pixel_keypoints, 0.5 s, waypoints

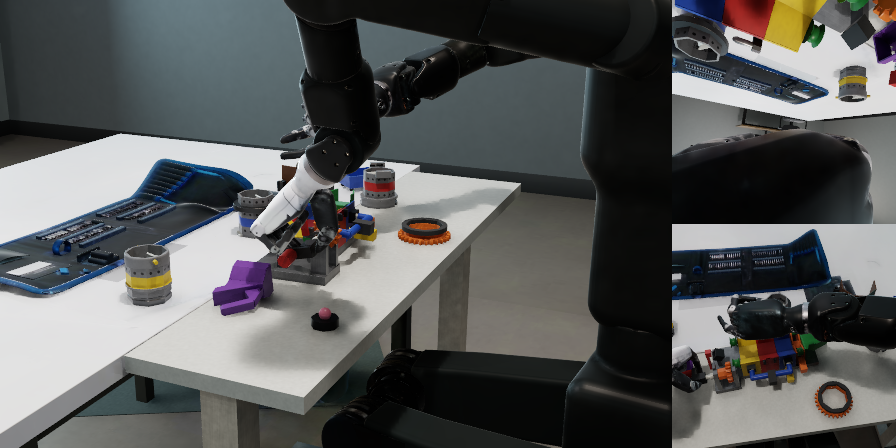R -75 -116 1305, -88 46 15, 6 41 -91, 64, tips -34 76 169, -36 156 179, -33 94 115, -52 95 113, -70 99 108. L -35 37 1217, 31 74 59, -89 1 45, 17, tips 4 94 163, 5 136 175, 14 99 111, 32 102 111, 50 107 111. Camera 466, 0 -95 -30

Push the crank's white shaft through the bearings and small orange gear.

R520327501450371502450400498t500501500i500500500 L449430505470533499484533505t500499500i500499500
